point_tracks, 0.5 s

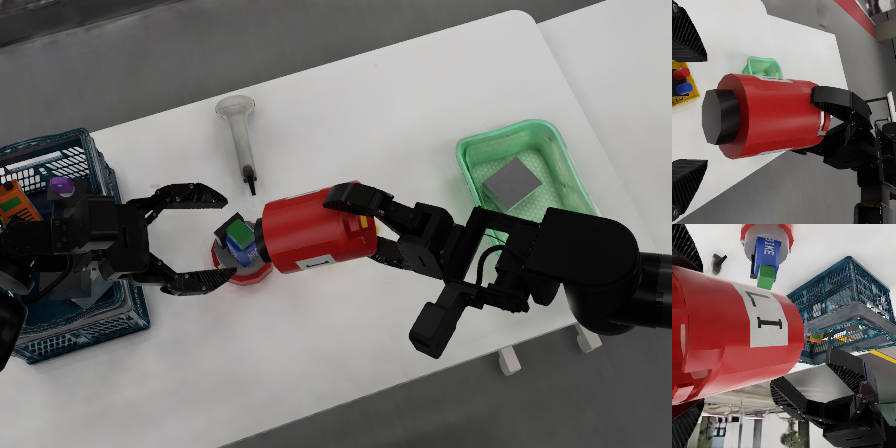R 2 -8 930, -83 -22 51, -34 -52 -79, 95. L -137 17 923, 87 -4 48, 16 97 -20, 81. Camera 1166, 0 -36 -93
0: (421.6, 240.2, 0.869)
1: (352.3, 240.5, 0.976)
2: (321.4, 193.2, 0.885)
10: (131.3, 242.3, 0.865)
11: (232.5, 276.4, 0.913)
12: (222.2, 198.7, 0.933)

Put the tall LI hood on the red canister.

0: (421.0, 239.3, 0.867)
1: (346.0, 231.4, 0.957)
2: (326.4, 200.7, 0.898)
10: (131.4, 242.2, 0.865)
11: (232.6, 276.4, 0.913)
12: (222.4, 198.5, 0.933)
